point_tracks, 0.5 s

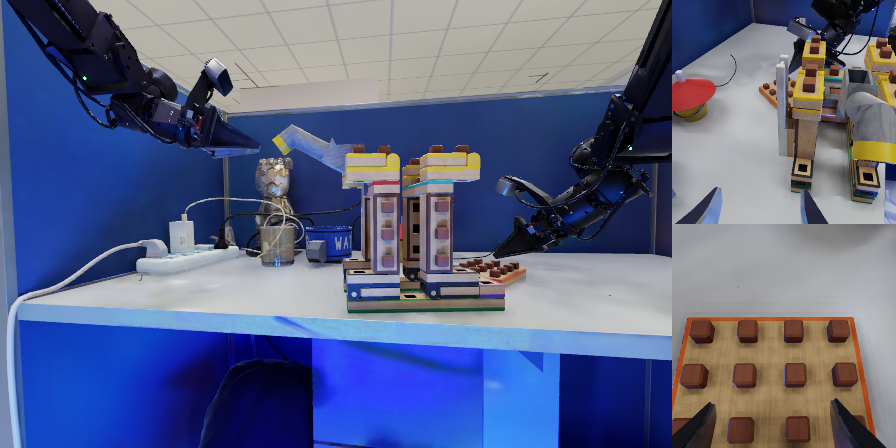R 292 48 526, -54 59 60, 72 -4 69, 56. L -131 -123 484, 95 24 19, 19 4 -98, 37. Camera 124, -1 -100 -4
0: (579.0, 208.3, 0.454)
1: (499.8, 254.6, 0.500)
2: (514.8, 249.9, 0.552)
10: (171.4, 122.5, 0.461)
11: (250.6, 141.7, 0.456)
12: (253.5, 149.3, 0.513)

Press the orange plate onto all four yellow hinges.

0: (558.6, 219.4, 0.472)
1: (483.5, 262.8, 0.517)
2: (499.5, 257.7, 0.570)
10: (171.4, 122.5, 0.461)
11: (250.5, 141.6, 0.455)
12: (253.6, 149.3, 0.513)
